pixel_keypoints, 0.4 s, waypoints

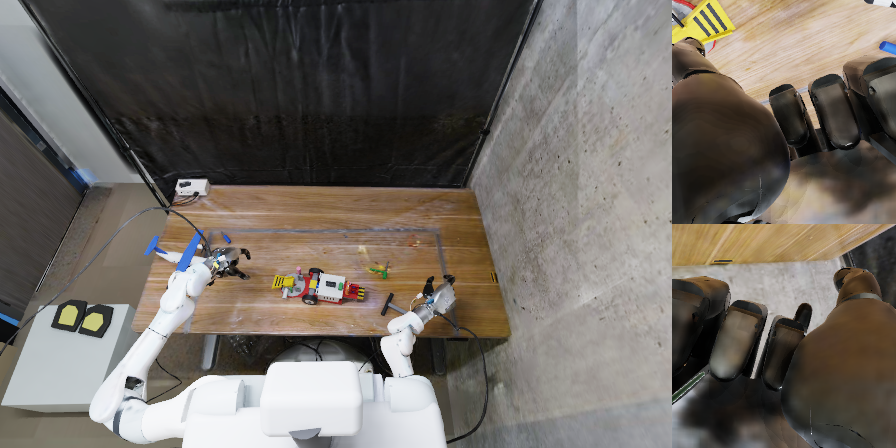R 384 202 1326, 15 -34 93, -97 11 20, 32, tips -29 -140 239, -27 -181 240, -7 -144 142, 13 -146 138, 32 -150 128. L -335 167 1324, 32 56 77, -16 -77 62, 74, tips -42 128 234, -43 215 235, -12 152 144, 5 158 133, 24 162 123. Camera 1373, 2 -55 -83

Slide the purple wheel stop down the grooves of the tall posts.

R603622520612602516595601522t500499500i500501500r500500500l500500500 L393543500411549503411585497t500500500i500499500m500500500
